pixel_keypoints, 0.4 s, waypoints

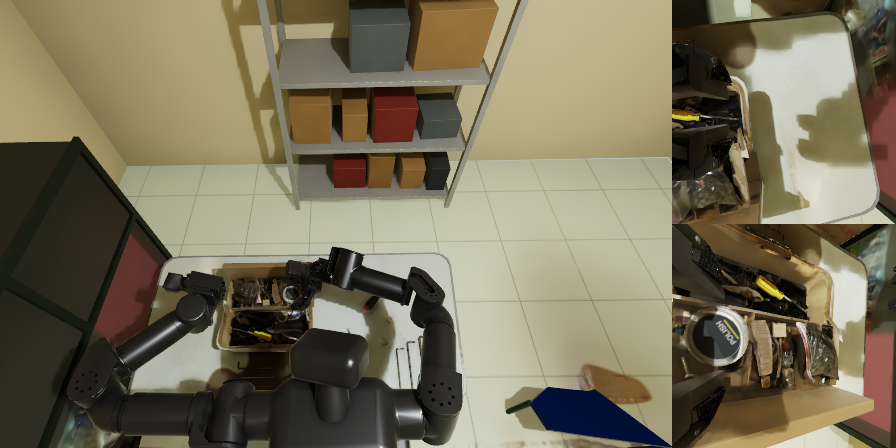R -171 266 1341, -62 50 60, -10 -82 57, 81. L -413 297 1215, -19 54 82, 16 -81 57, 32. Camera 1392, -2 -57 -82

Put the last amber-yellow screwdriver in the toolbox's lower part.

R475588470456622477457588473 L375612500381619502374645498
